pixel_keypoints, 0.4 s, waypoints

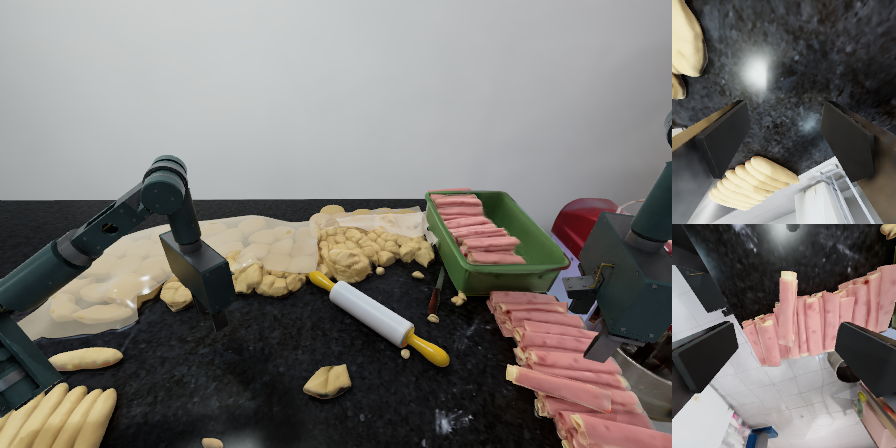R 371 153 470, 1 83 55, 34 -52 78, 80. L -233 168 597, 0 85 53, 73 36 -58, 56. Base. Camera 601, 0 -83 -55

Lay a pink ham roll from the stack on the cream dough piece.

R790562500 L334545477364636487342605482 B500500502
